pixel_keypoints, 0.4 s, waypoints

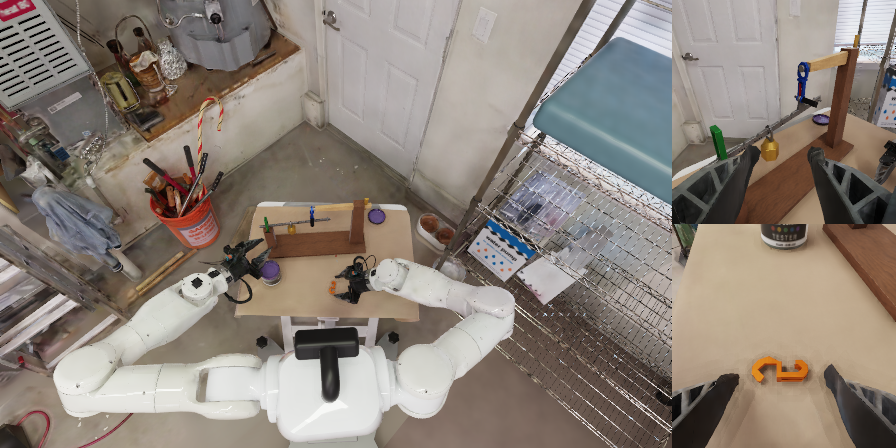R 2 225 1329, -71 25 66, 16 -86 49, 66. L -226 73 1158, 60 -48 64, 77 56 -31, 43. Camera 1283, 2 -50 -86

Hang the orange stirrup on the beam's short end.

R524587504497612502501575506 L400566500437544499421525501
